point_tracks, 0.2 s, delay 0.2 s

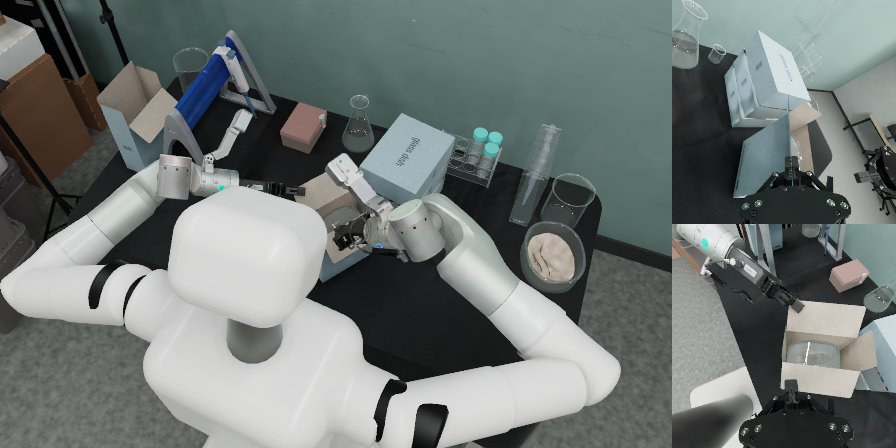R 9 13 1188, -46 0 89, 73 -57 38, 0. L -75 -67 1281, 91 8 40, 40 10 -91, 1. Camera 1255, 0 -55 -83
0: (372.8, 231.5, 1.081)
1: (336.8, 234.0, 1.184)
2: (344.4, 228.0, 1.192)
10: (243.2, 185.4, 1.233)
11: (301.5, 191.5, 1.272)
12: (298.1, 191.0, 1.291)

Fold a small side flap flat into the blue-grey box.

0: (353.4, 241.9, 1.100)
1: (320.0, 243.3, 1.203)
2: (327.6, 237.4, 1.210)
10: (243.2, 185.5, 1.233)
11: (301.5, 191.6, 1.272)
12: (298.2, 191.1, 1.290)
